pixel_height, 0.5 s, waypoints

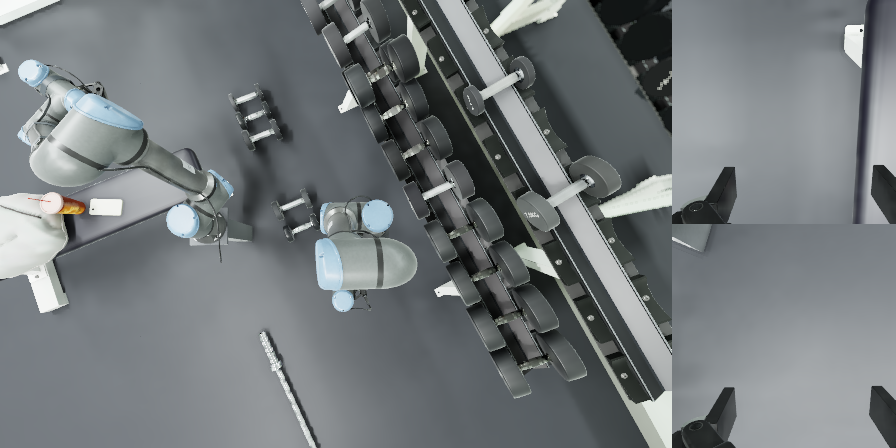R 46 1304 -166, 4 100 1, 41 0 -91, 88. L -903 1104 538, 0 100 0, 40 0 -92, 87. Camera 1708, 1 99 10, 100 -1 0

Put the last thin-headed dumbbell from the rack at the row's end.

R383295497503499495499 L113121604500500500501
